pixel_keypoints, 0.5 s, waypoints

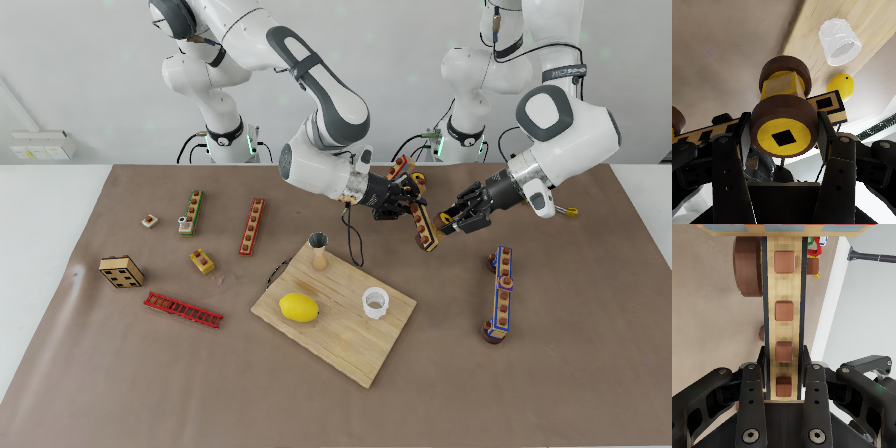R 194 -41 928, 86 25 45, 49 -65 -58, 32. L 243 -4 857, -69 48 54, -22 58 -79, 52. Camera 897, 1 -59 -81

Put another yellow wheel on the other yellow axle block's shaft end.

R545446488583471478589462497 L654462518605509537605497500
